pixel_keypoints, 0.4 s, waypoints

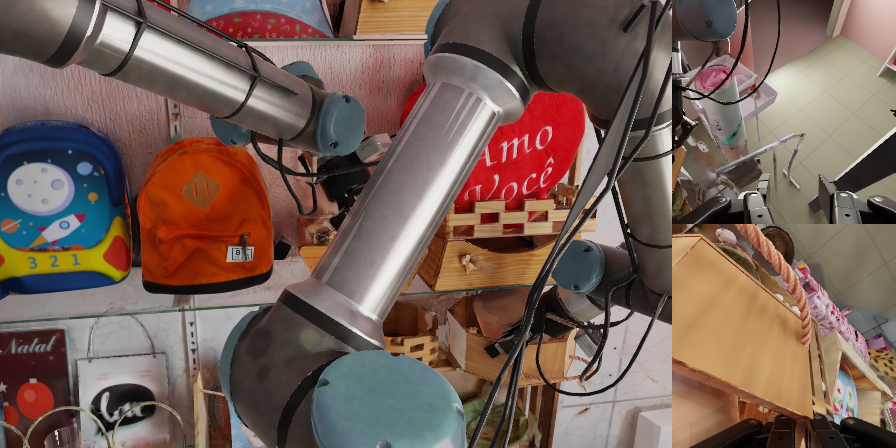R 291 228 1051, -58 56 59, -55 27 -79, 9. L 76 55 844, 45 89 -9, -54 20 -82, 44. Camera 432, 0 -95 -30

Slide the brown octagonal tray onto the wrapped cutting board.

R708643507658685503655691510 L514448500540565498562548502
